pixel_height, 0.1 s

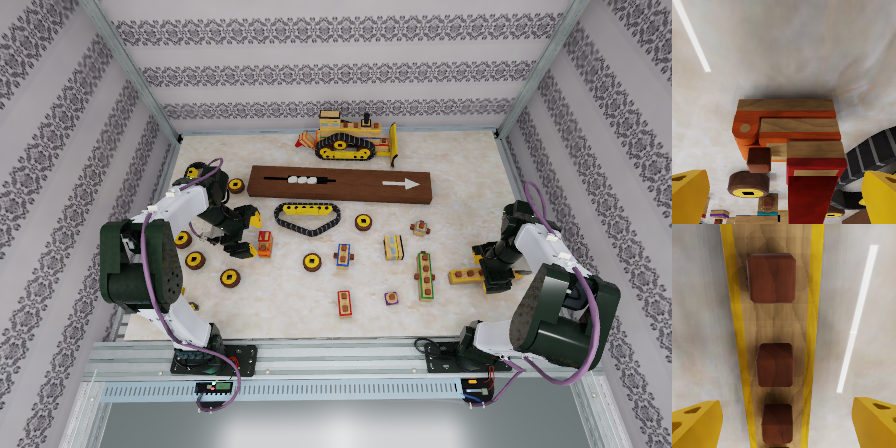R 378 808 303, -1 100 0, 9 0 -100, 65. L -231 784 400, 44 90 -1, 3 -1 100, 77. Camera 848, -1 87 49, 100 1 0

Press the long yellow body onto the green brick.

R481275025499499501501 L255238064500500500501
